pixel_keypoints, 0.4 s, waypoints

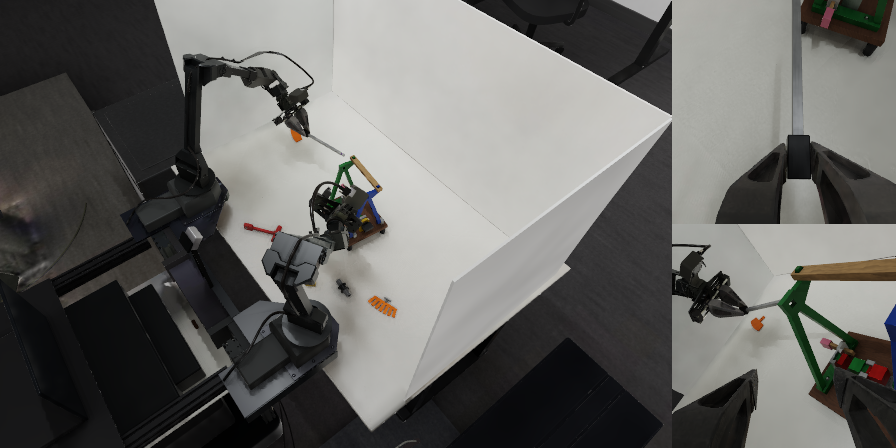R 2 -78 1284, 3 -59 80, 81 49 33, 54. L -107 -317 1562, 55 78 31, -63 63 -45, 15. Camera 1231, 0 -58 -81

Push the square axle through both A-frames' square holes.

R499496500489448499512470501 L461301451472356448477353442
